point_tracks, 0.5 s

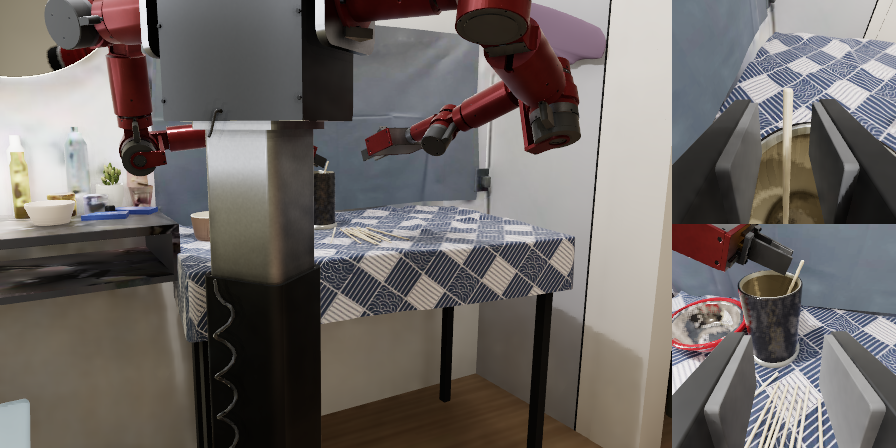R 96 -185 1431, -60 21 77, 77 -11 63, 30. L -53 -187 1611, 75 31 58, 57 15 -81, 22. Camera 295, 0 -98 -18
0: (403.5, 139.5, 1.338)
1: (365.2, 154.7, 1.415)
2: (378.8, 154.0, 1.446)
10: (285.9, 145.8, 1.541)
11: (322.1, 161.9, 1.594)
12: (314.5, 161.2, 1.628)

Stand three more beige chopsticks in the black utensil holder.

0: (403.5, 139.5, 1.338)
1: (365.3, 154.7, 1.415)
2: (378.8, 154.1, 1.446)
10: (286.6, 138.6, 1.527)
11: (326.9, 152.6, 1.560)
12: (316.6, 155.9, 1.611)
